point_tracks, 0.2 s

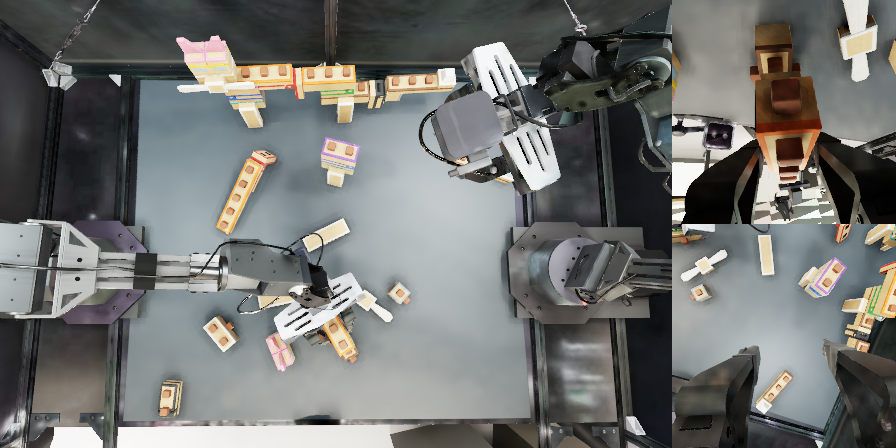R 141 -89 492, -40 18 90, -39 -92 1, 48. L 2 196 727, 25 53 81, 86 -50 7, 31. Camera 850, 2 -11 -99
0: (535.6, 107.8, 0.385)
1: (463.1, 176.4, 0.492)
2: (441.2, 124.9, 0.493)
10: (318.0, 308.8, 0.630)
11: (349.4, 325.6, 0.729)
12: (324.7, 340.5, 0.726)

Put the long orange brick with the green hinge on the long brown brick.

0: (535.5, 107.8, 0.385)
1: (463.3, 176.8, 0.492)
2: (441.1, 124.7, 0.493)
10: (315.9, 308.0, 0.636)
11: (339.0, 329.1, 0.735)
12: (329.6, 335.0, 0.733)
